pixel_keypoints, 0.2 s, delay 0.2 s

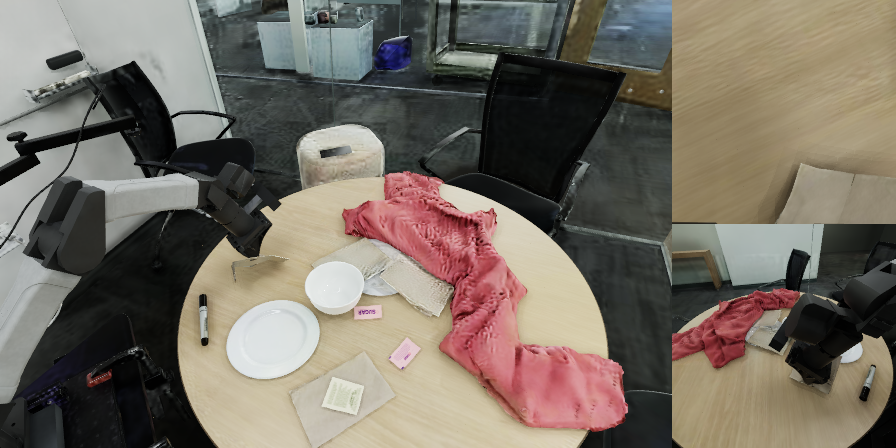R -205 81 955, 43 51 75, 57 49 -66, 7. Camera 689, -8 -77 -63

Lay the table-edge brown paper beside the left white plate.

R387514526417545519420551525
